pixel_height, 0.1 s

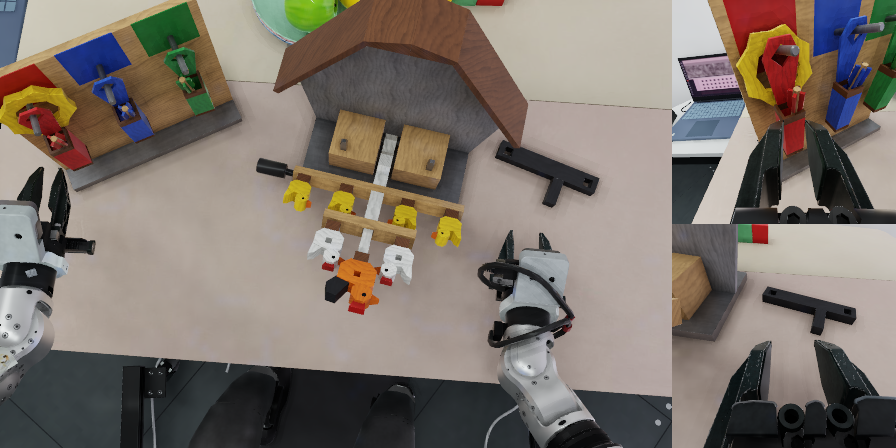R 232 763 166, 15 35 93, 99 -10 -12, 32. L -305 650 209, 0 18 98, 99 11 -2, 16. Camera 820, 0 97 24, 100 0 0

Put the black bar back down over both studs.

R540229043492517508501 L049178170500500500501
